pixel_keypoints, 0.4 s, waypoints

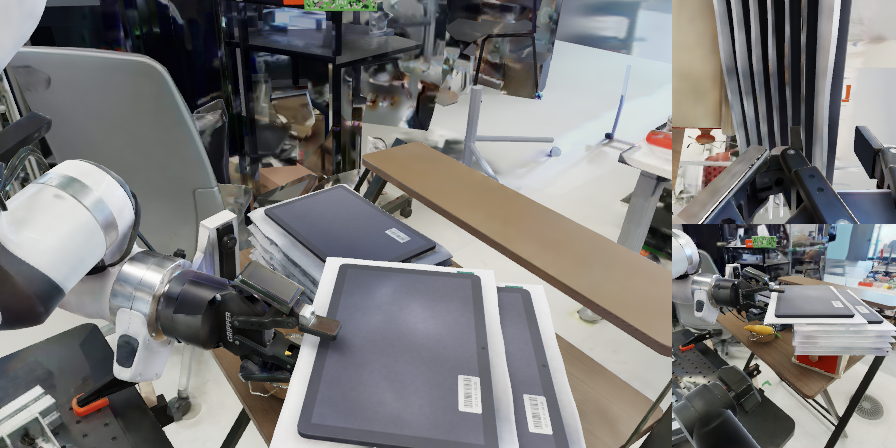R -8 119 544, 94 22 -25, 6 -84 -54, 44. Camera 572, 0 -86 -51

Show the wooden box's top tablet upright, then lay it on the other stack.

R391625516497699519501637529
